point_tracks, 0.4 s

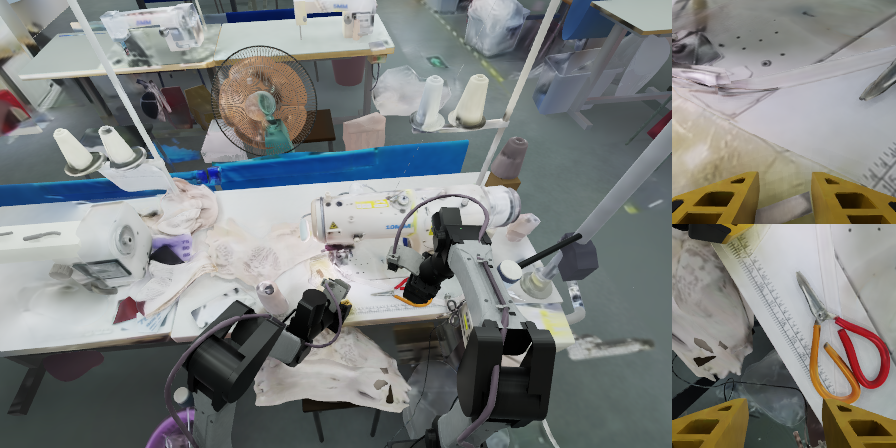R 182 150 805, -29 49 82, 43 -70 57, 37. L 14 212 933, 51 -23 83, 82 43 -38, 25. Camera 871, -2 -64 -77
0: (438.7, 267.2, 0.706)
1: (408.1, 296.1, 0.789)
2: (415.1, 277.0, 0.821)
10: (316.9, 320.4, 0.833)
11: (347.7, 304.4, 0.924)
12: (334.5, 296.0, 0.941)

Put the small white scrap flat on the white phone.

0: (438.7, 267.2, 0.707)
1: (408.1, 296.0, 0.789)
2: (415.1, 277.1, 0.821)
10: (317.3, 319.0, 0.832)
11: (347.8, 302.0, 0.922)
12: (335.6, 294.3, 0.938)
